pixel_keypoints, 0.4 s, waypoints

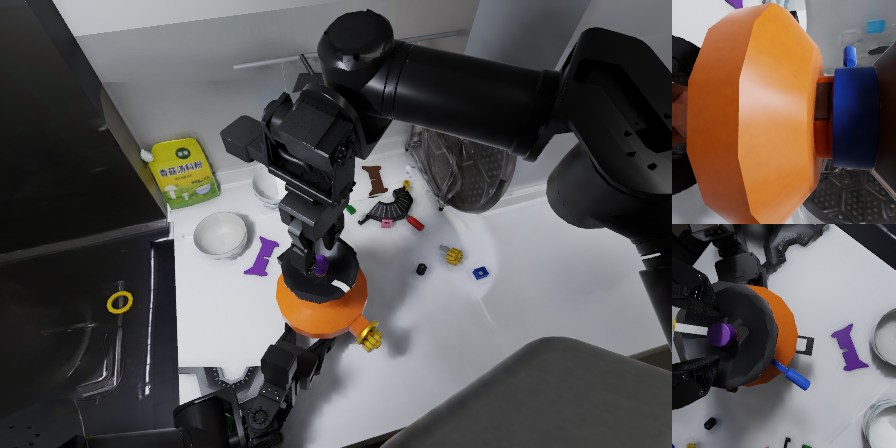R -26 51 592, 0 56 83, 57 -68 46, 42. L -25 166 762, 37 -64 68, 93 31 -21, 46. Camera 766, 0 -56 -83

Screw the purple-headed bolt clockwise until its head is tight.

R481493527472579521496534524 L462697500492623506483618494
